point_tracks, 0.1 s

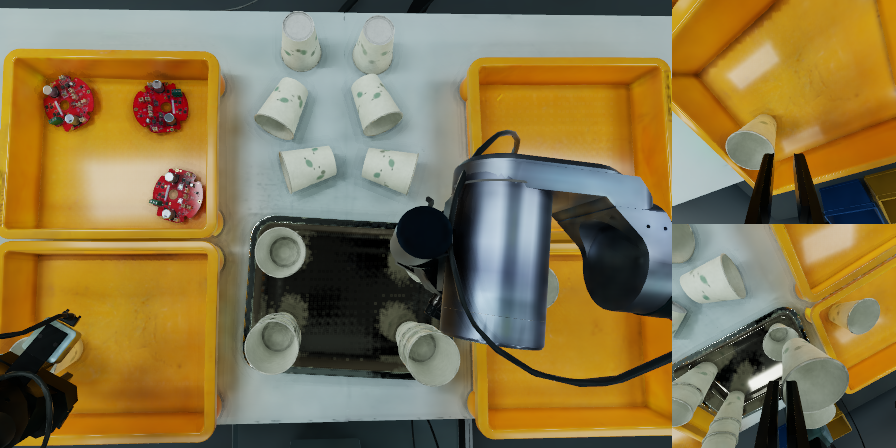R 132 51 511, 9 14 99, 86 49 -15, 4. L -395 212 548, -12 3 99, 85 53 9, 17. Camera 691, 3 -7 -100
0: (456.2, 257.9, 0.392)
1: (428.4, 258.6, 0.512)
2: (445.0, 268.0, 0.509)
10: (-10.9, 414.5, 0.428)
11: (66.2, 382.0, 0.549)
12: (42.1, 368.9, 0.546)

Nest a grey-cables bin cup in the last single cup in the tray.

0: (456.8, 256.9, 0.391)
1: (429.7, 257.9, 0.511)
2: (444.4, 266.3, 0.508)
10: (-12.3, 414.8, 0.428)
11: (65.4, 382.4, 0.549)
12: (40.8, 369.1, 0.545)
